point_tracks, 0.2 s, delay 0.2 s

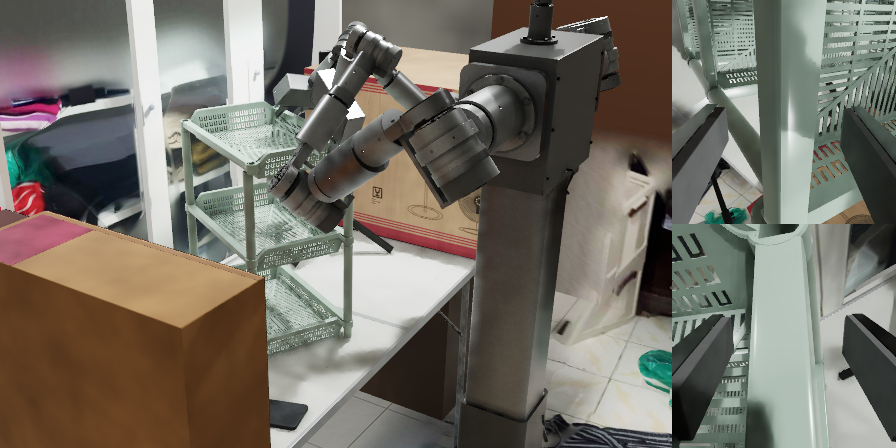R -128 -290 2193, -49 37 79, 85 0 53, 43. L -23 -178 1875, -21 62 75, -44 -75 50, 43. Camera 1097, 0 -92 -39
0: (308.5, 90.8, 2.098)
1: (276.6, 112.8, 2.176)
2: (297.6, 114.4, 2.209)
10: (337.3, 105.8, 1.785)
11: (319.9, 135.1, 1.891)
12: (331.9, 154.8, 1.860)

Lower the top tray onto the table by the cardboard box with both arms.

0: (308.2, 91.5, 2.100)
1: (276.4, 113.5, 2.178)
2: (297.1, 115.1, 2.211)
10: (337.3, 106.7, 1.788)
11: (320.0, 136.3, 1.893)
12: (331.8, 155.6, 1.862)
